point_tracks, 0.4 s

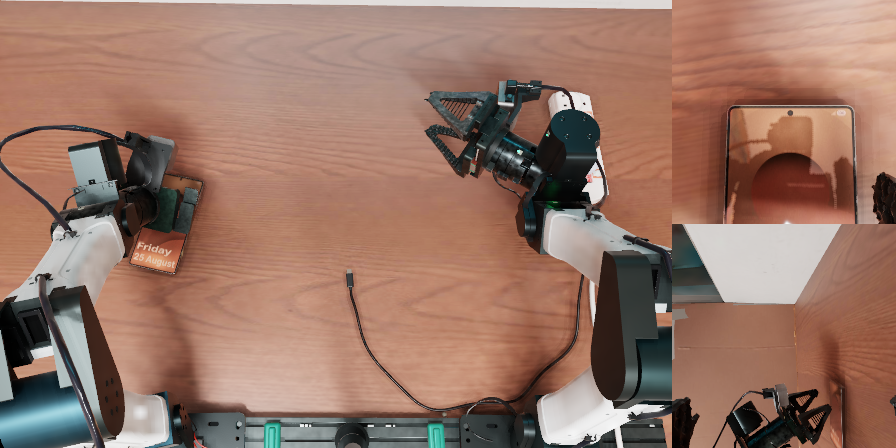R 142 -148 797, -81 -50 29, 15 30 94, 95. L -276 -49 902, 9 -23 97, 97 24 -3, 94. Camera 888, 1 -32 -95
0: (514.6, 158.5, 0.762)
1: (438.0, 97.2, 0.742)
2: (436.3, 136.2, 0.851)
10: (127.9, 208.7, 0.785)
11: (196.2, 201.5, 0.900)
12: (127.0, 184.5, 0.903)

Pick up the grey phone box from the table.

0: (484.3, 169.5, 0.809)
1: (420.3, 102.7, 0.782)
2: (410.8, 143.5, 0.890)
10: (132.1, 211.1, 0.792)
11: (199.5, 204.7, 0.907)
12: (130.1, 188.6, 0.911)
